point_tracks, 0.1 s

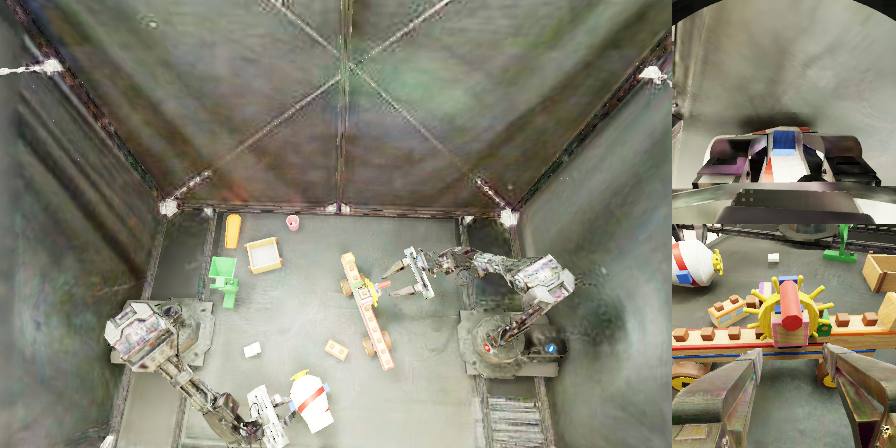R 154 179 1156, -92 39 8, -34 -86 38, 44. L -124 496 1076, 42 16 89, -49 -79 37, 22. Camera 1244, 2 -44 -90
0: (427.9, 270.0, 1.146)
1: (393.5, 296.1, 1.144)
2: (385.0, 275.7, 1.168)
10: (264.5, 419.8, 0.968)
11: (286.8, 400.1, 1.083)
12: (293.7, 415.1, 1.068)

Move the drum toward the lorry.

0: (427.8, 269.9, 1.146)
1: (393.5, 296.2, 1.143)
2: (384.9, 275.6, 1.168)
10: (264.7, 419.6, 0.971)
11: (288.7, 403.7, 1.082)
12: (292.0, 410.8, 1.074)
